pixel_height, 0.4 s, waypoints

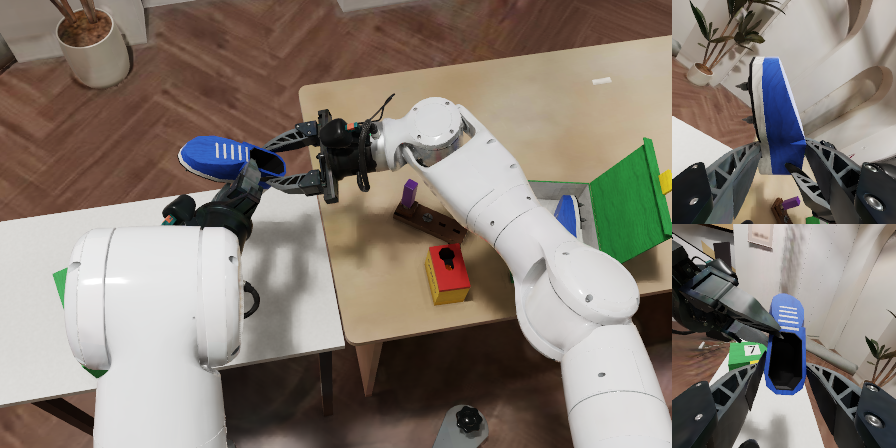R -109 785 534, -97 25 -4, -8 -15 99, 46. L -139 774 515, 14 22 97, 64 -76 8, 50. Camera 1051, 0 88 48, 100 0 0

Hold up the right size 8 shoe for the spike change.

R265166267500500500522 L243173277500500500459
